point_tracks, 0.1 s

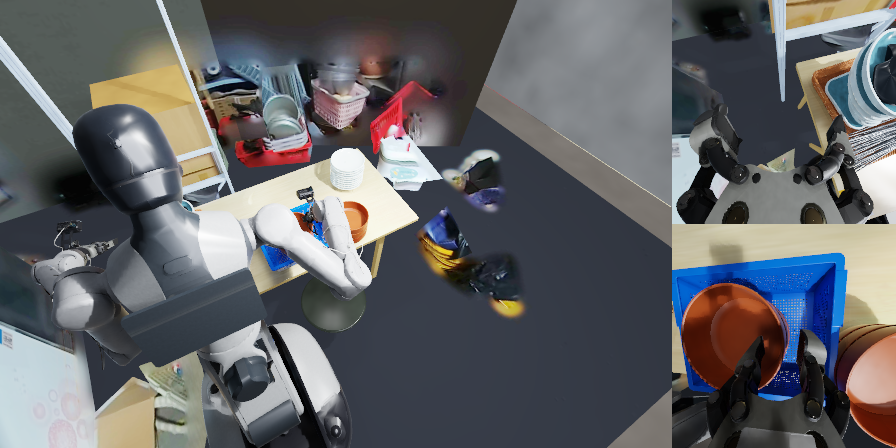R -118 -25 1404, -38 13 92, 87 -30 40, 45. L -910 74 1211, -18 -29 94, 97 -19 13, 121. Camera 1254, 0 -60 -80
0: (318.3, 214.2, 1.294)
1: (302.8, 220.6, 1.391)
2: (316.0, 216.3, 1.417)
10: (80.8, 255.3, 1.098)
11: (118.5, 239.7, 1.220)
12: (79.3, 246.8, 1.202)

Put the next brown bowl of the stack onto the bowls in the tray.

0: (321.4, 209.0, 1.272)
1: (305.5, 215.8, 1.369)
2: (319.5, 211.3, 1.396)
